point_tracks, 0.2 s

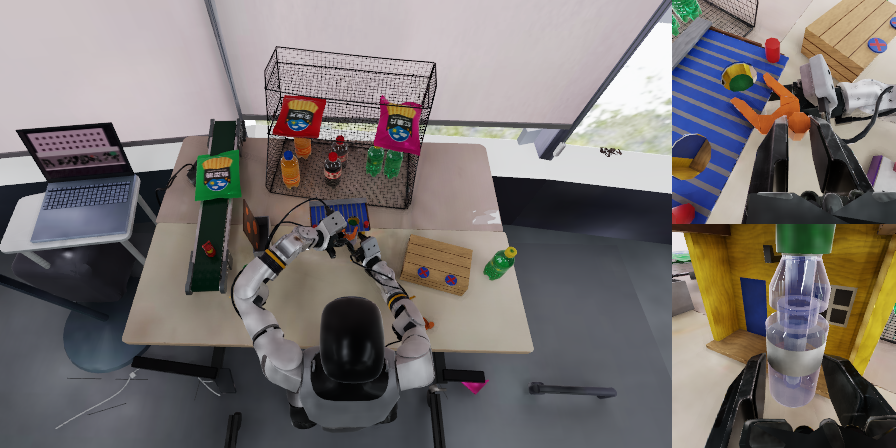R 54 45 1231, -55 -65 52, 83 -48 28, 40. L 27 42 1092, 70 2 72, 47 75 -48, 15. Camera 1126, 2 -51 -86
0: (375.0, 263.7, 1.168)
1: (345.0, 242.2, 1.222)
2: (360.1, 233.2, 1.239)
10: (314.6, 238.9, 1.006)
11: (348.1, 243.3, 1.084)
12: (342.3, 234.2, 1.101)

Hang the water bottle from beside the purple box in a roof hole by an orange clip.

0: (375.8, 263.0, 1.169)
1: (350.9, 238.5, 1.228)
2: (355.9, 235.5, 1.234)
10: (314.8, 239.0, 1.006)
11: (347.0, 241.4, 1.088)
12: (343.7, 236.1, 1.097)
